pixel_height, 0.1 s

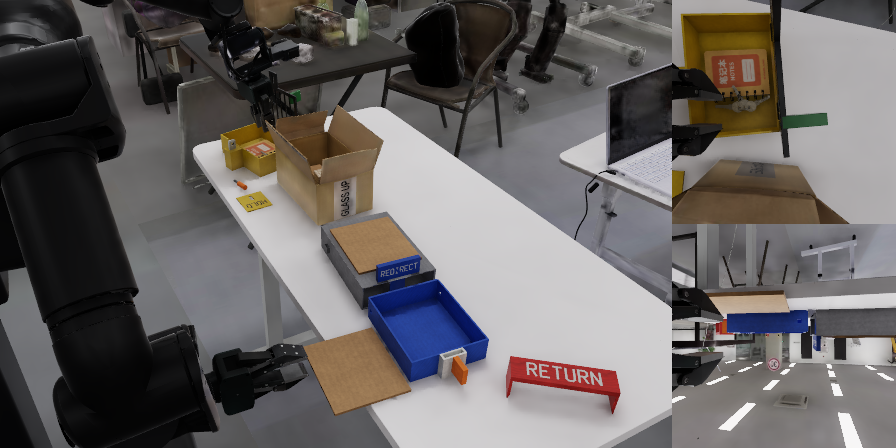R -64 708 669, 93 -1 37, -1 -100 0, 31. L -177 640 1387, 15 98 12, 57 1 -82, 24. Camera 761, 0 56 83, 100 0 0

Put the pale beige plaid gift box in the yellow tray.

R296363053500500500499 L269104177501501497501
